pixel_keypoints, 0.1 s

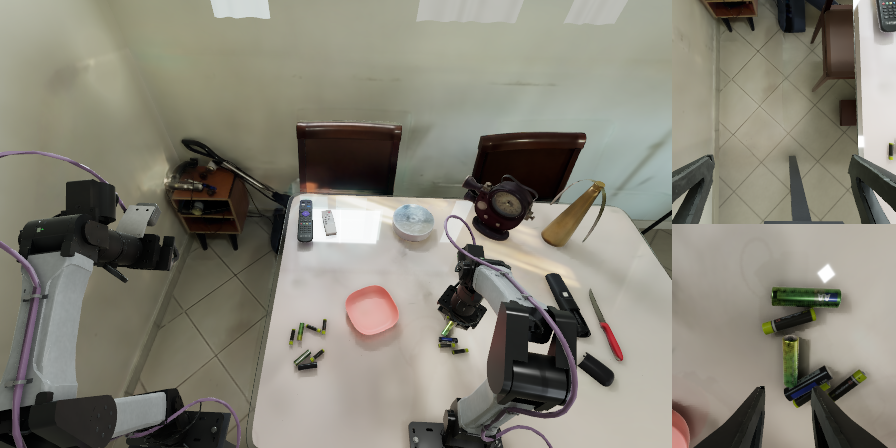R 308 254 868, 0 64 77, 74 52 -43, 30. L -391 66 702, 1 19 98, 100 5 -2, 90. Camera 885, 0 -64 -76

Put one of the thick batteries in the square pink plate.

R629612502608636499622651503
